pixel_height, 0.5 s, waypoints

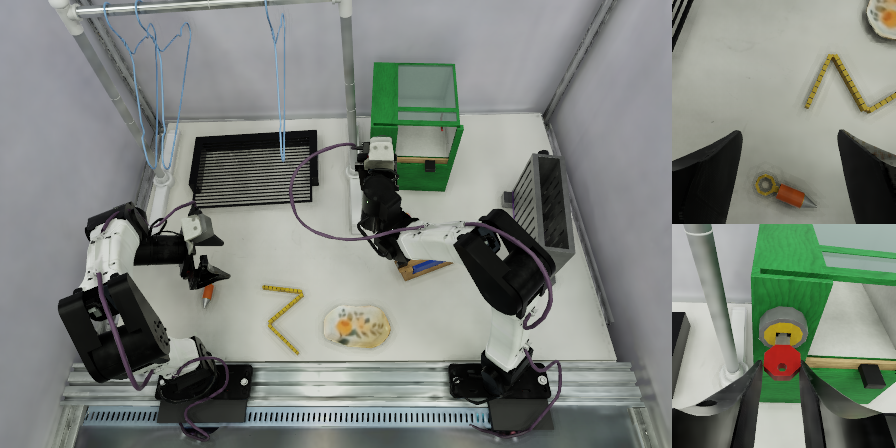R 67 781 618, 10 0 99, 99 -10 -10, 27. L -278 833 405, 83 49 26, 30 -1 -95, 79. Camera 980, -4 87 50, 100 4 0

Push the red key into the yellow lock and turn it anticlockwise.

R382157199500501500515 L222257147500500500501
